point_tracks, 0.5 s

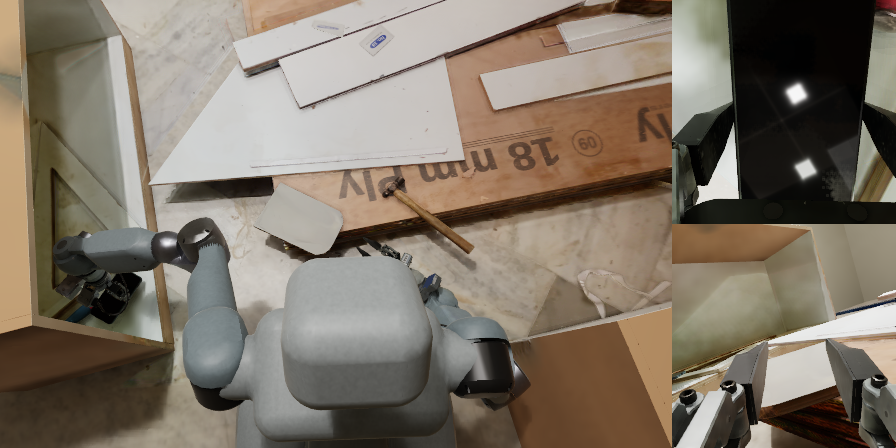R 81 62 1336, -80 -60 -4, 51 -70 50, 39. L -668 215 1358, -9 47 88, -89 -44 14, 80. Camera 1367, 0 -32 -95
0: (394.7, 268.6, 1.341)
1: (358.3, 251.9, 1.321)
2: (367.8, 237.5, 1.351)
10: (102.3, 280.4, 1.252)
11: (103.5, 286.9, 1.365)
12: (130.3, 302.1, 1.351)

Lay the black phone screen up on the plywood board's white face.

0: (394.7, 268.6, 1.341)
1: (358.2, 252.0, 1.321)
2: (367.8, 237.4, 1.351)
10: (94.2, 271.8, 1.224)
11: (98.4, 274.9, 1.338)
12: (113.7, 294.6, 1.323)
